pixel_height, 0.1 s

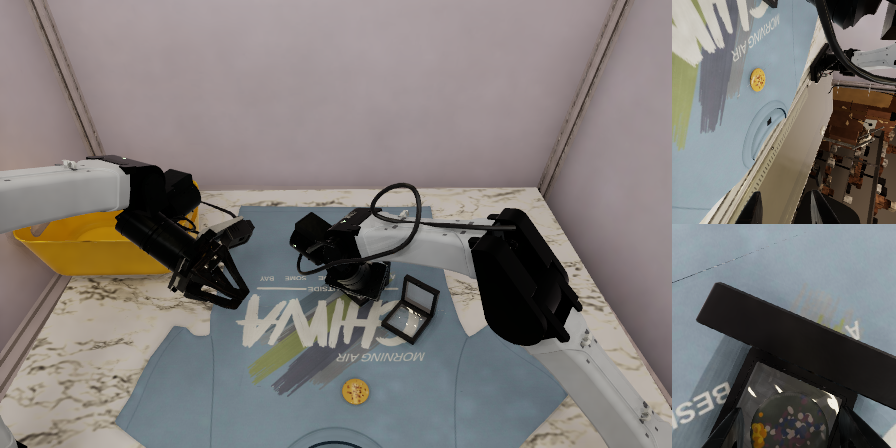R 59 618 556, 25 82 52, 92 -2 -40, 54. L -145 470 397, 79 50 -35, 47 -87 -18, 30. Camera 642, 0 64 77, 100 -1 0

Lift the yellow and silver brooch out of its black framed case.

R363284021498499500502 L236295172500500500501
